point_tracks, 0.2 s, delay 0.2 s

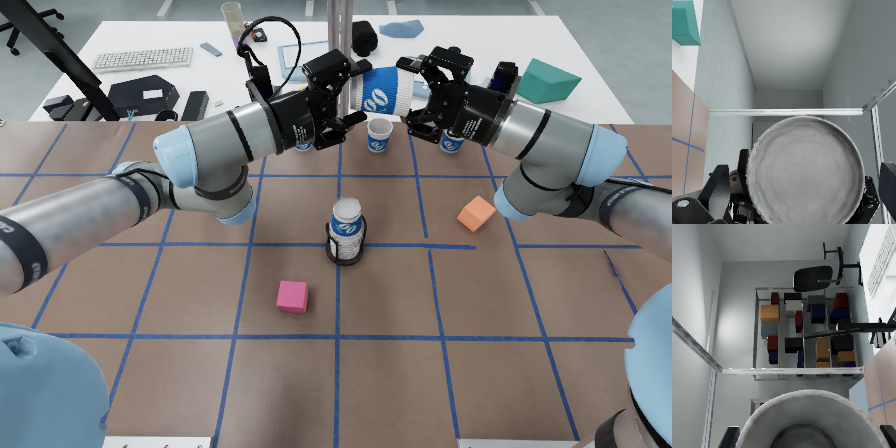R 97 -227 485, -86 -44 25, 0 50 87, 80. L 51 -215 476, 87 -44 25, 0 -49 -87, 88. Camera 734, 0 -49 -87
0: (465.8, 110.9, 0.455)
1: (400.5, 55.9, 0.442)
2: (389.9, 111.2, 0.528)
10: (300.8, 116.6, 0.446)
11: (370.7, 58.1, 0.429)
12: (364.6, 117.8, 0.523)

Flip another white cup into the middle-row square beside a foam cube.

0: (466.1, 110.9, 0.455)
1: (400.8, 56.0, 0.442)
2: (390.2, 111.0, 0.528)
10: (213.4, 119.3, 0.441)
11: (280.6, 60.2, 0.424)
12: (290.7, 120.2, 0.518)
